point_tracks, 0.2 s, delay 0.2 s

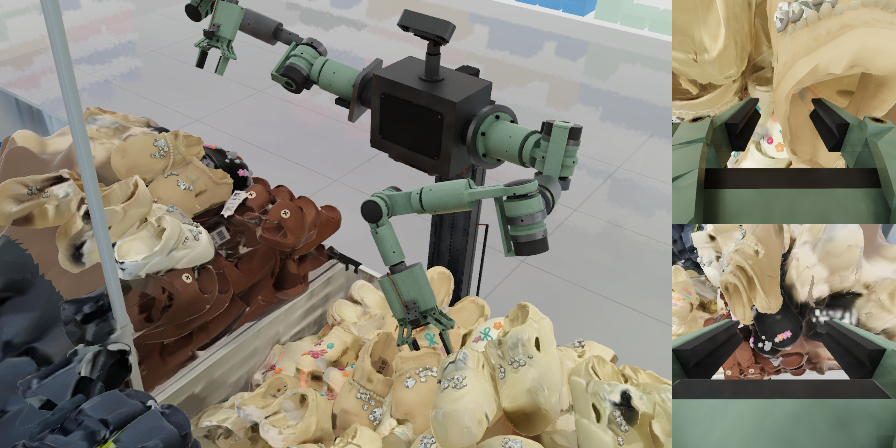R -354 -423 2071, -34 93 12, -72 -34 61, 75. L 208 275 1575, 39 92 9, -89 35 29, 54. Camera 2248, 0 -83 -56
0: (222.3, 30.1, 2.057)
1: (219.1, 75.5, 2.042)
2: (197.9, 68.1, 2.100)
10: (412.8, 302.8, 1.564)
11: (418.5, 359.5, 1.585)
12: (450.9, 349.0, 1.564)

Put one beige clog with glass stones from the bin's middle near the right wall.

0: (222.2, 30.1, 2.057)
1: (219.1, 75.5, 2.042)
2: (197.9, 68.2, 2.100)
10: (413.7, 304.7, 1.564)
11: (419.0, 361.5, 1.586)
12: (452.1, 350.7, 1.564)
